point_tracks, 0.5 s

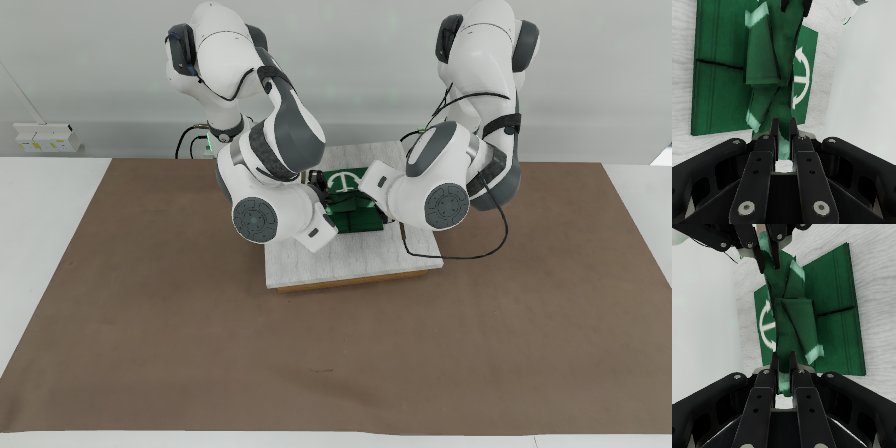R -23 -61 885, 28 -17 95, -5 98 19, 12. L 84 -75 897, -23 -15 96, -21 -96 -20, 12. Camera 880, 2 -59 -81
0: (307.5, 203.6, 0.771)
1: (326.1, 190.6, 0.882)
2: (325.5, 204.4, 0.888)
10: (391.3, 195.6, 0.782)
11: (370.9, 185.0, 0.894)
12: (373.4, 198.2, 0.901)

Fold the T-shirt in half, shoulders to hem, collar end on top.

0: (307.3, 203.6, 0.771)
1: (325.8, 193.2, 0.883)
2: (325.5, 202.0, 0.887)
10: (391.4, 195.3, 0.784)
11: (371.4, 187.0, 0.897)
12: (373.1, 195.4, 0.901)
